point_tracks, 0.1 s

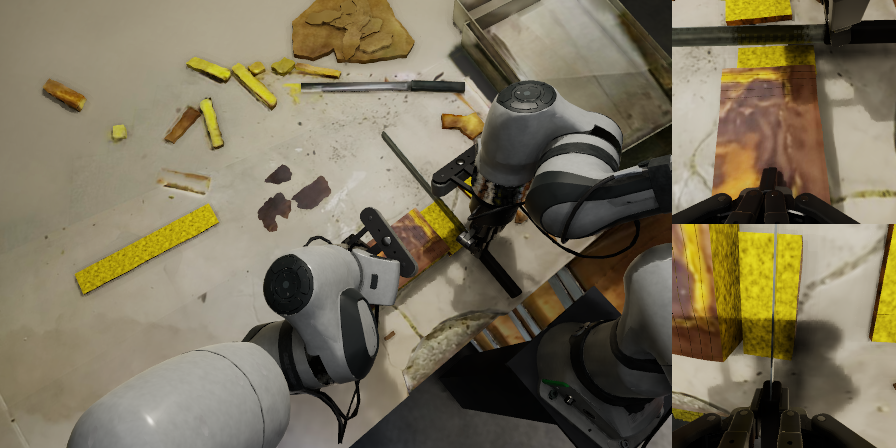R 264 44 919, 6 59 81, 77 -54 34, 17. L 83 74 906, 40 1 91, 55 79 -25, 1. Camera 943, 0 -31 -95
0: (492.6, 207.9, 0.822)
1: (472.9, 253.8, 0.913)
2: (486.4, 242.6, 0.925)
10: (357.6, 270.1, 0.796)
11: (385.1, 269.6, 0.903)
12: (378.5, 260.3, 0.908)

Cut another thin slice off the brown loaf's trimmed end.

0: (492.6, 208.4, 0.822)
1: (475.9, 251.6, 0.915)
2: (483.2, 245.6, 0.922)
10: (359.0, 270.5, 0.794)
11: (386.6, 269.2, 0.901)
12: (379.8, 260.1, 0.907)
